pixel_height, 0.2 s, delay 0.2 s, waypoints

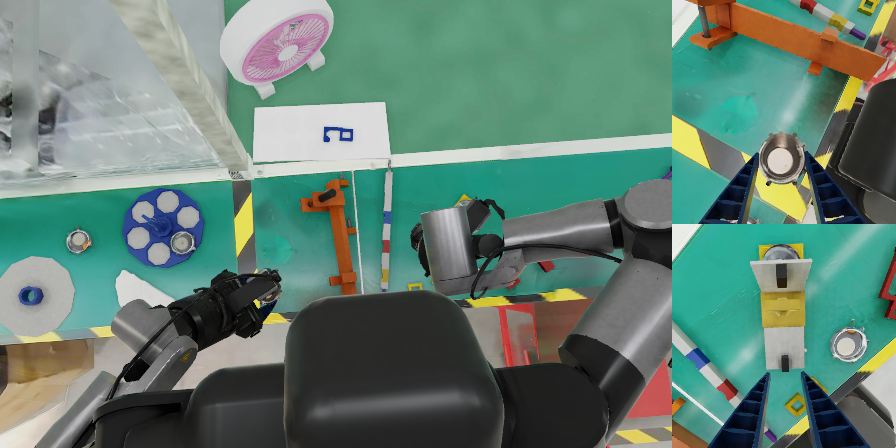R 192 1073 126, 11 98 13, 77 0 -63, 30. L -136 1081 51, 48 82 31, 55 -1 -83, 44. Camera 1147, 0 99 17, 100 0 0

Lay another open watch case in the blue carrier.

R437254073500500500499 L262292093500500500456
